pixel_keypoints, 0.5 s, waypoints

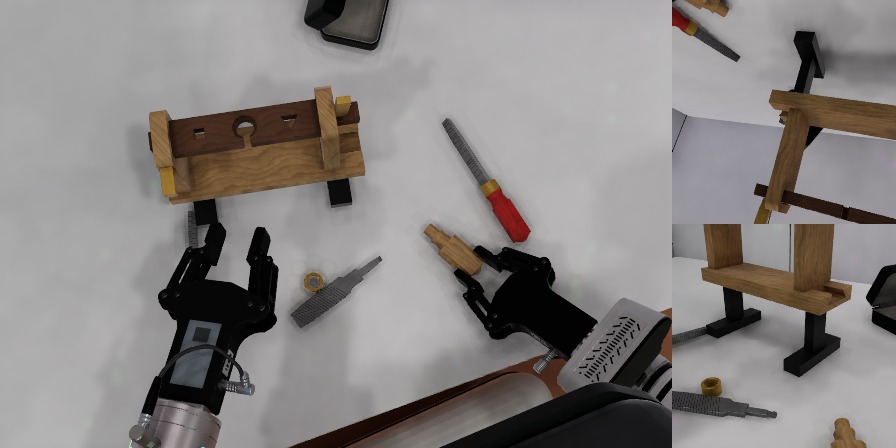R 139 44 914, -65 -48 59, 67 -73 13, 25. L -78 15 727, 22 -87 44, -95 -9 30, 32. Camera 923, 0 -18 -98

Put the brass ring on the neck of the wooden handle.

R737663501634578502645555499 L408642522420538588482561599
